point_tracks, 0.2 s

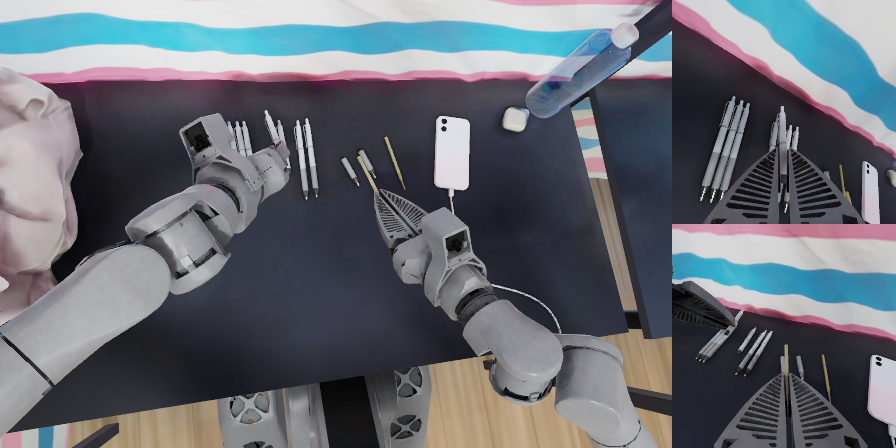R 76 -41 737, -42 -60 68, 90 -39 21, 4. L -98 -123 734, 17 -41 89, 86 -38 -34, 9. Base. Camera 779, 14 -20 -97
0: (421.7, 244.7, 0.655)
1: (375.6, 201.9, 0.734)
2: (388.0, 196.5, 0.739)
10: (252.4, 172.4, 0.627)
11: (284.4, 146.2, 0.729)
12: (270.0, 153.9, 0.739)
base: (0.000, 0.000, 0.000)

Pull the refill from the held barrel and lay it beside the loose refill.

0: (429.4, 237.3, 0.666)
1: (384.4, 195.7, 0.746)
2: (394.7, 191.5, 0.751)
10: (252.4, 171.7, 0.634)
11: (277.5, 151.4, 0.743)
12: (267.2, 156.1, 0.748)
